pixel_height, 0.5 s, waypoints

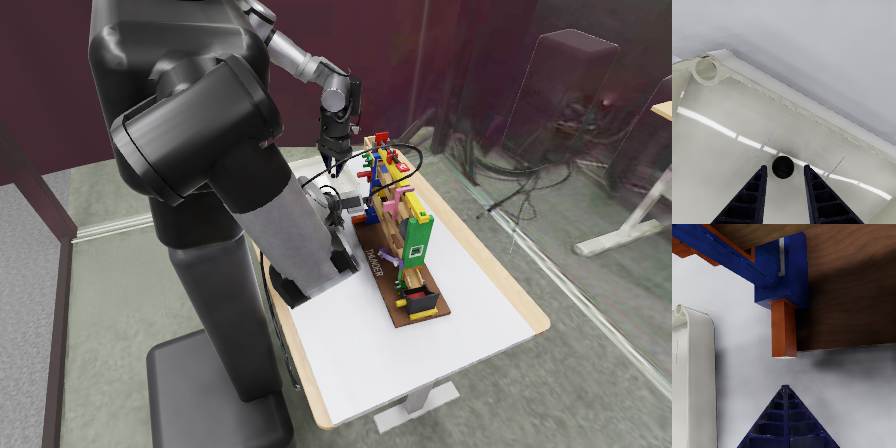R 16 784 759, 43 71 55, 23 51 -83, 0. L -9 793 985, 0 100 0, 79 -1 -61, 29. Camera 821, 0 72 69, 100 0 0

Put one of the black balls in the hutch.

R343221037500500500500 L333174023500498500496
